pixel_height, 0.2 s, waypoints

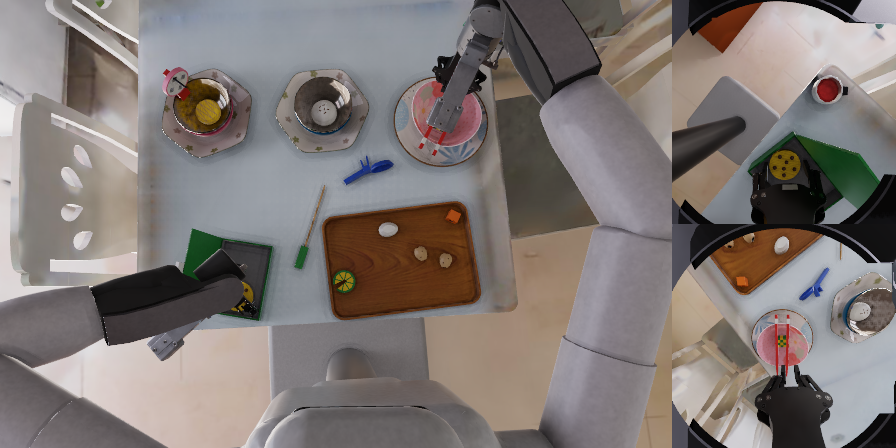R 209 836 380, -1 100 0, -89 -1 45, 15. L -201 993 9, -6 100 -5, -68 -1 73, 67. Camera 1012, 0 99 15, 100 0 0

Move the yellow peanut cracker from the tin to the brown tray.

R451088177500500500499 L237297018500500500459
